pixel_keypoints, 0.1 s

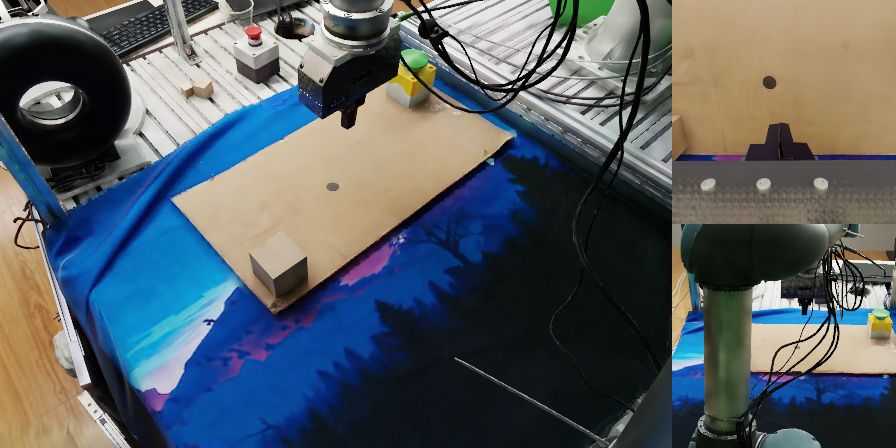R 21 -158 720, -2 61 79, 75 -52 42, 0. Camera 629, 2 -61 -79

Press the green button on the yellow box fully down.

R555181598
